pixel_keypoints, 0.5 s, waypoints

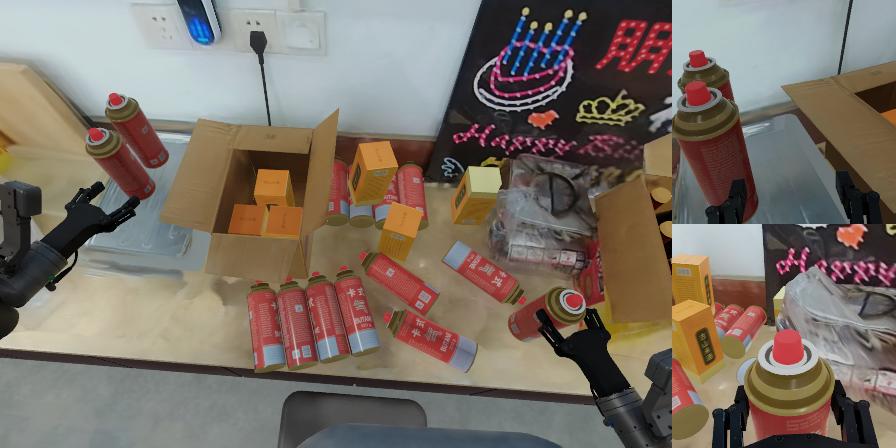R 391 151 653, -28 -79 54, 96 -24 15, 64. L -399 -53 679, 37 -70 61, 93 33 -18, 71. Camera 837, 0 -47 -88

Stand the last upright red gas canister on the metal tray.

R793678344707592341727567344 L240522360336486345301433373
